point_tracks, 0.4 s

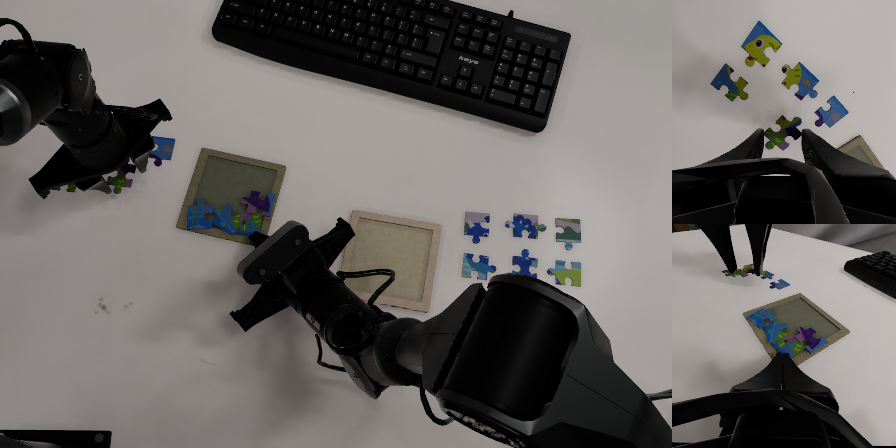R -88 23 880, -58 -44 69, 74 -64 21, 0. L -255 -61 885, 1 33 94, 81 -55 19, 39. Camera 852, -1 -33 -94
0: (319.1, 295.7, 0.797)
1: (254.7, 249.5, 0.878)
2: (267.7, 238.4, 0.882)
10: (87.1, 126.5, 0.772)
11: (141.5, 158.9, 0.891)
12: (97.8, 186.1, 0.880)

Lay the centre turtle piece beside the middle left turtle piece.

0: (319.1, 295.4, 0.797)
1: (254.7, 249.2, 0.878)
2: (267.7, 238.2, 0.882)
10: (70.7, 140.0, 0.794)
11: (124.7, 169.2, 0.913)
12: (84.7, 197.1, 0.902)
